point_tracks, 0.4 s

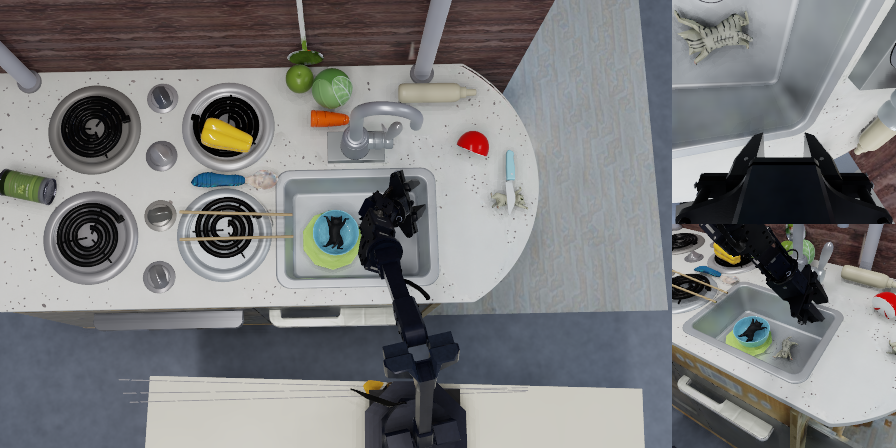R 122 -43 1312, 41 -26 87, -26 -95 -17, 34. Camera 1321, -1 -19 -98
0: (386.5, 216.5, 1.207)
1: (417.4, 213.3, 1.317)
2: (409.2, 180.6, 1.307)

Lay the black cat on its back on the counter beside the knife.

0: (359.0, 244.3, 1.212)
1: (389.3, 221.7, 1.319)
2: (362.4, 200.1, 1.314)
